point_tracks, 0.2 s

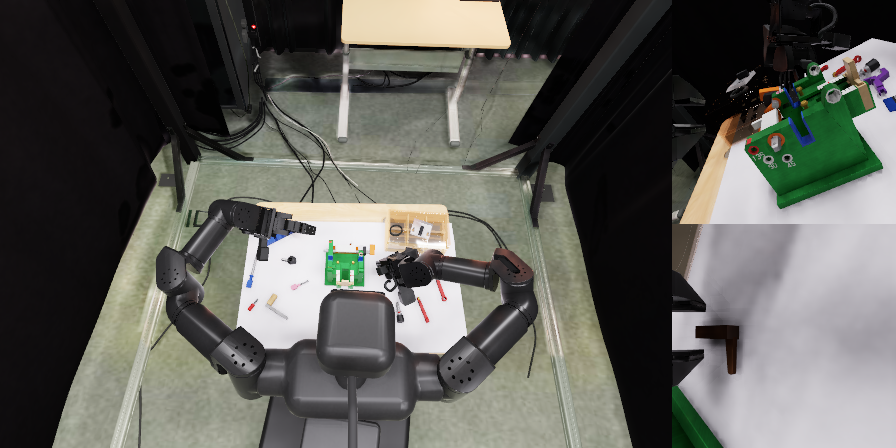R 176 146 1402, -21 -2 98, -92 35 -19, 27. L -83 21 1286, 89 19 42, -42 -4 91, 14. Camera 1337, 1 -46 -89
0: (394.7, 267.3, 1.285)
1: (388.7, 260.6, 1.407)
2: (377.4, 265.4, 1.398)
10: (278.6, 223.4, 1.235)
11: (310.1, 229.9, 1.301)
12: (313.7, 230.5, 1.270)

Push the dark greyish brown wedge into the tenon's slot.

0: (394.1, 267.3, 1.292)
1: (388.3, 260.8, 1.414)
2: (376.9, 265.6, 1.405)
10: (278.6, 223.3, 1.235)
11: (310.1, 229.9, 1.301)
12: (313.7, 230.4, 1.270)
